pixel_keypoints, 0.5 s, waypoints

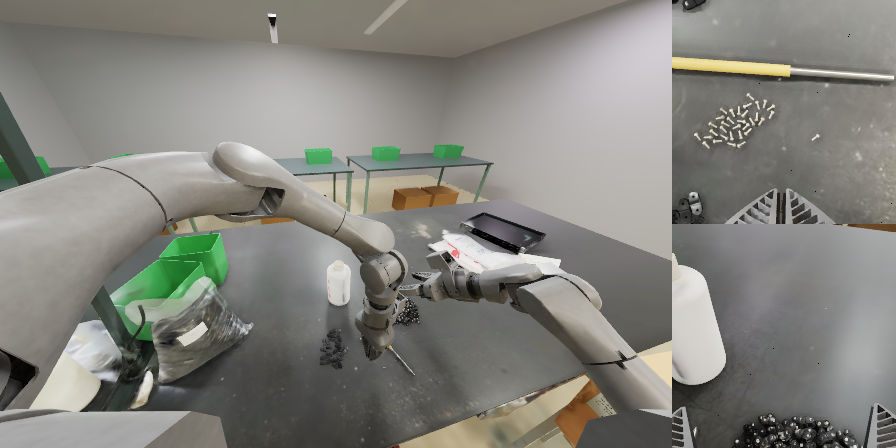R 240 211 689, -45 24 86, 82 -28 51, 119. L 104 388 575, 0 87 49, 60 39 -69, 2. Base. Camera 693, 1 -87 -49

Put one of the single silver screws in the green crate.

R596589500553602496580575504 L478601519480645524478640515 B500500500
